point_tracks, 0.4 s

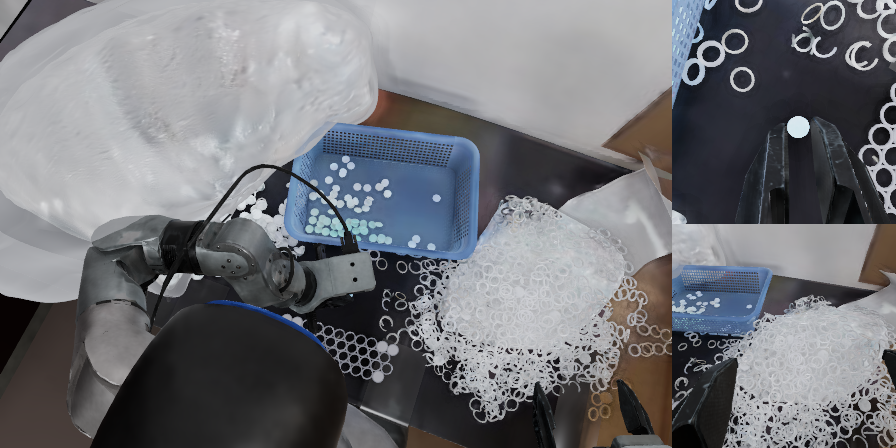R 263 179 545, -2 -81 58, 100 -1 2, 82. L 13 99 728, 54 20 82, 16 93 -34, 10. Camera 753, 0 -33 -94
0: (619.2, 519.2, 0.475)
1: (533.5, 391.3, 0.544)
2: (627.9, 389.7, 0.546)
10: (294.6, 284.4, 0.630)
11: (347.1, 303.9, 0.722)
12: (343.6, 283.1, 0.733)

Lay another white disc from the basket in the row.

0: (619.3, 519.2, 0.475)
1: (533.5, 391.3, 0.544)
2: (627.9, 389.6, 0.546)
10: (296.3, 286.2, 0.640)
11: (347.2, 300.0, 0.735)
12: (344.5, 286.7, 0.742)
